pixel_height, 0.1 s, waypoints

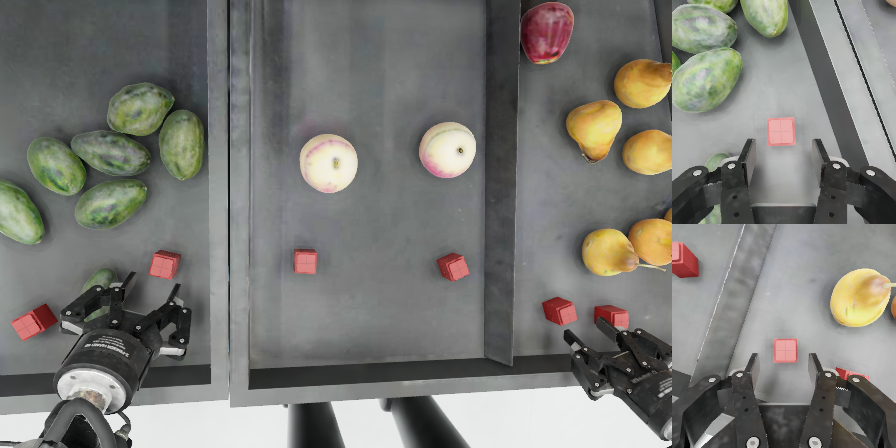R 489 587 -219, -13 90 41, 95 0 30, 55. L -145 588 -127, 14 90 42, 95 -1 -30, 53. Camera 667, 16 98 -8, 99 -16 0

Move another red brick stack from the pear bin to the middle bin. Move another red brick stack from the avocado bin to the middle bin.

R587332077499500500501 L151286077500500501501
